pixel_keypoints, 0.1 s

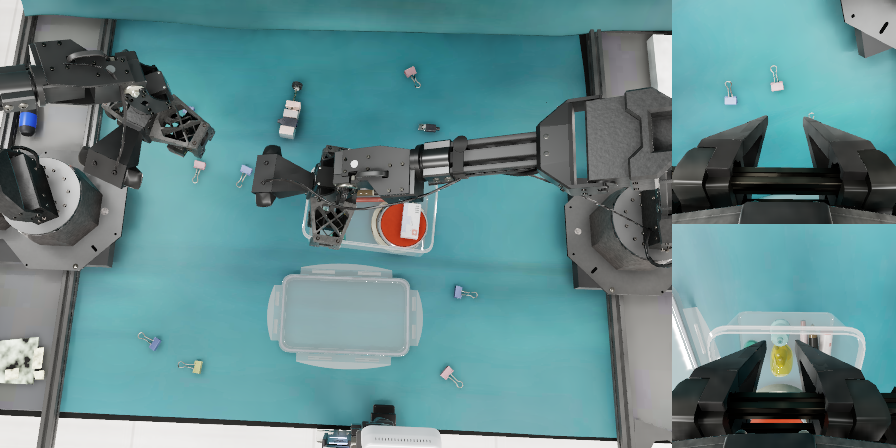R -18 -24 955, -16 22 96, 12 -96 24, 27. L -251 -130 904, -1 24 97, -91 -41 9, 35. Camera 969, 0 -24 -97

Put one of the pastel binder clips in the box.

R500432442484485449487446448 L316325500324365500353385500
